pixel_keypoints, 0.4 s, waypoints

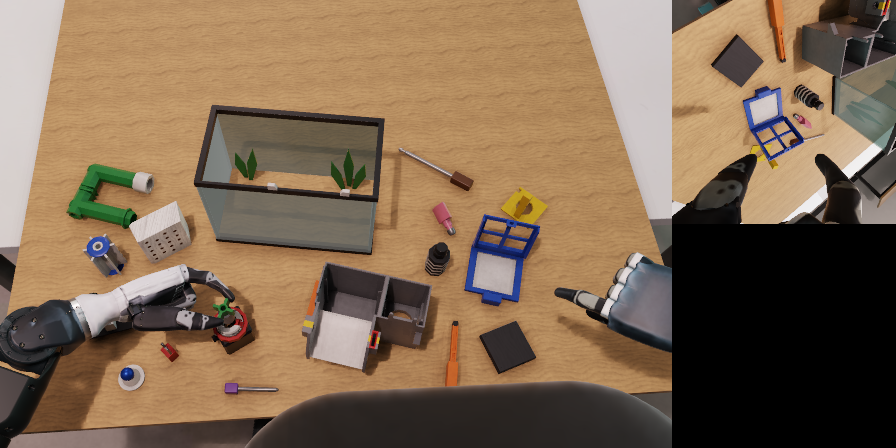R 276 90 716, -37 -6 93, -81 -46 -35, 45, tips 11 88 175, 12 148 182, -3 97 122, -22 100 124, -41 101 123. L -142 111 805, 92 39 9, 29 -80 53, 26, tips -10 96 175, -10 141 186, 4 98 123, 23 100 124, 41 103 123. Camera 886, 0 -45 -89

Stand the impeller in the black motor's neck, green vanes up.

R828649500759636501718598499i500500500 L304580503394622492388642509t500500500i500500500l500500500
